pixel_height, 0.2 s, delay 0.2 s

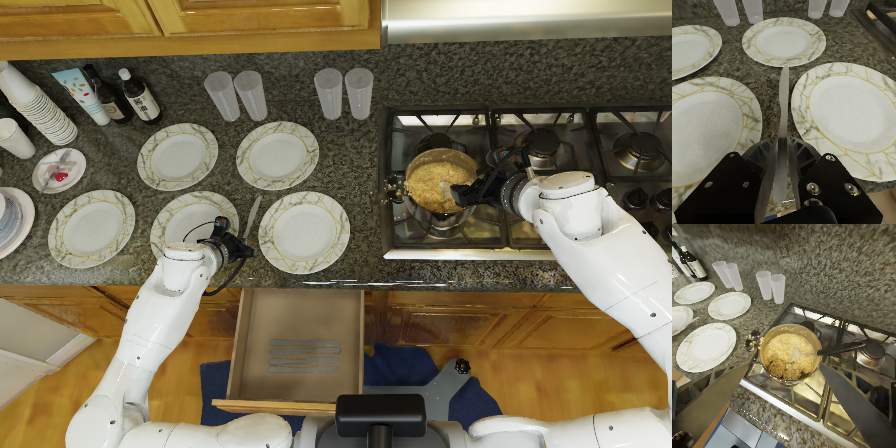R 223 835 528, -27 70 65, 92 0 39, 84. L -334 1073 522, 12 79 60, 98 1 -21, 11. Camera 1144, -7 88 46, 100 8 0

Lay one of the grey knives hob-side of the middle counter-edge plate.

R474179310 L244242038500481500489
